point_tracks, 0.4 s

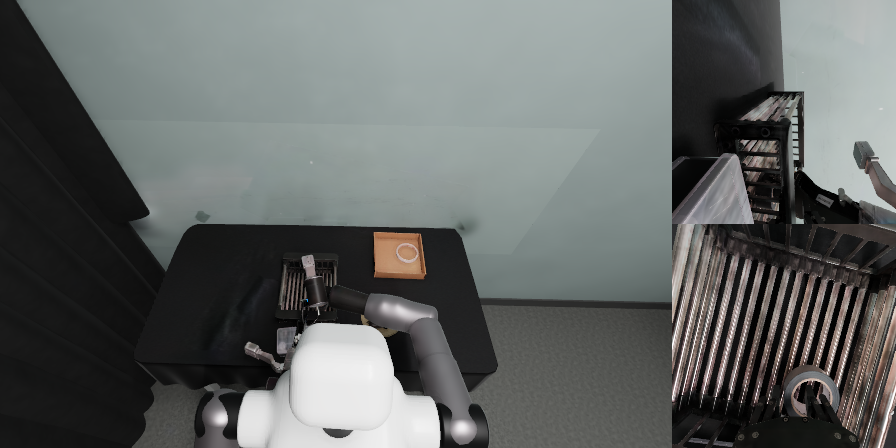R -84 292 1291, -7 33 94, 98 -16 13, 28. L -108 323 1206, 10 -62 78, 3 -78 -63, 21. Camera 1234, 1 -63 -78
0: (314.1, 297.1, 1.178)
1: (307.6, 302.5, 1.288)
2: (320.1, 300.1, 1.294)
10: (299.2, 346.0, 1.113)
11: (305.2, 311.8, 1.194)
12: (305.6, 318.8, 1.219)

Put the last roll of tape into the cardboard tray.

0: (313.9, 297.0, 1.180)
1: (311.1, 301.6, 1.291)
2: (316.3, 300.6, 1.294)
10: (299.2, 345.9, 1.114)
11: (305.6, 313.6, 1.201)
12: (305.7, 317.1, 1.213)
